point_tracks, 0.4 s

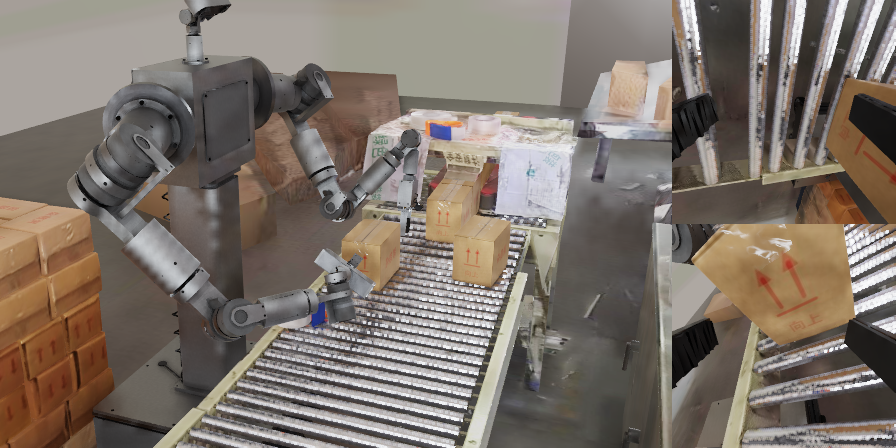R 45 133 2071, 15 1 99, 81 58 -13, 96. L 226 20 2388, -8 99 11, -22 9 -97, 96. Camera 925, 0 -94 -34
0: (345.9, 272.8, 1.953)
1: (335.3, 258.7, 2.079)
2: (368.1, 282.5, 2.064)
10: (407.9, 193.9, 2.375)
11: (402.2, 231.9, 2.332)
12: (406.8, 228.6, 2.444)

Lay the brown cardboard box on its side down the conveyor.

0: (345.8, 272.8, 1.953)
1: (335.2, 258.7, 2.079)
2: (368.0, 282.5, 2.064)
10: (409.9, 195.7, 2.374)
11: (396.5, 229.8, 2.319)
12: (412.2, 233.9, 2.417)
